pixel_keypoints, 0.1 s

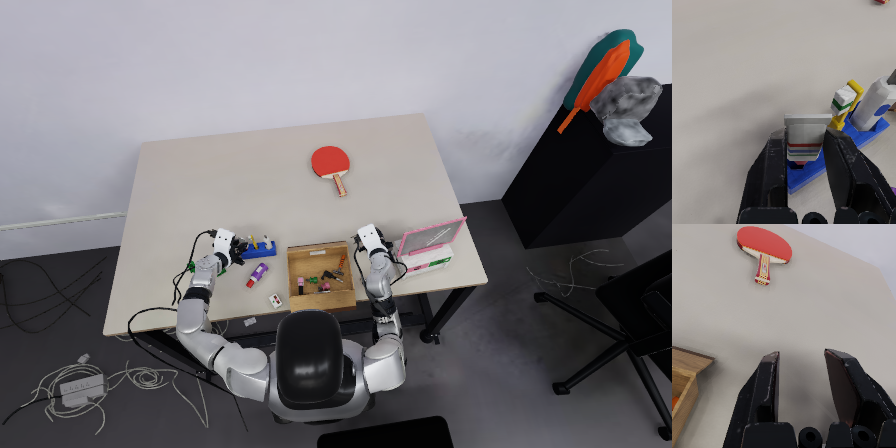R 107 26 1078, -10 -57 82, 90 -41 -17, 30. L -294 59 1107, 33 -41 85, 93 31 -22, 21. Camera 1051, -1 -54 -84

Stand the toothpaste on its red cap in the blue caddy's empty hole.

R543551500526519501543507499 L383558504409530506404528502
